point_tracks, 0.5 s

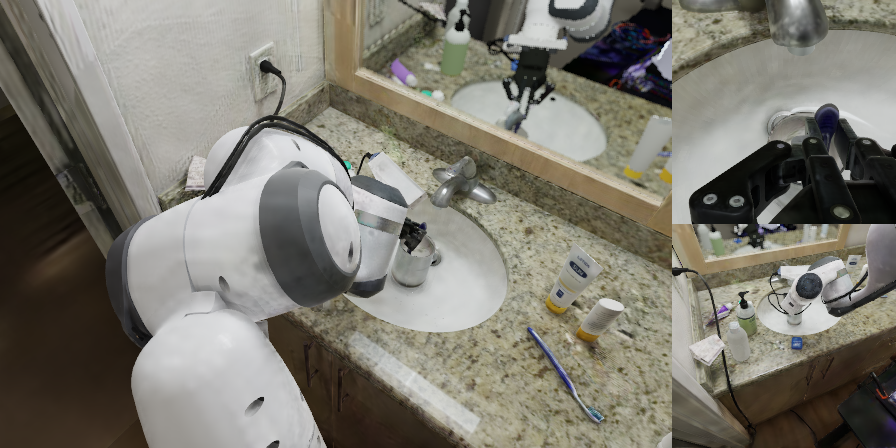R 172 14 1021, 65 18 74, 49 64 -59, 18. Camera 813, -1 -65 -76
0: (384.8, 220.0, 0.933)
1: (412.3, 224.8, 1.033)
2: (423.0, 236.5, 1.010)

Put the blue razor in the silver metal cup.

0: (386.6, 228.0, 0.970)
1: (413.5, 236.9, 1.066)
2: (418.9, 243.0, 1.054)
